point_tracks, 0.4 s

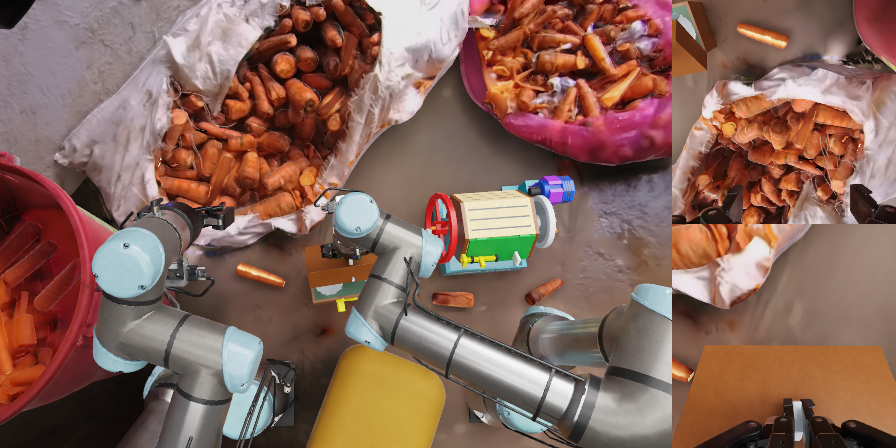R 32 71 1082, 0 29 96, 99 -15 5, 9. L -250 -31 861, 0 -27 96, -100 -2 -1, 88. Camera 1256, 1 -24 -97
0: (351.5, 241.8, 0.968)
1: (343.5, 256.1, 1.082)
2: (356.2, 254.1, 1.083)
10: (177.4, 224.4, 0.745)
11: (168.9, 206.3, 0.861)
12: (228.1, 207.4, 0.861)

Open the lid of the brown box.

0: (343.9, 195.3, 1.010)
1: (341.9, 233.7, 1.096)
2: (350.5, 232.5, 1.097)
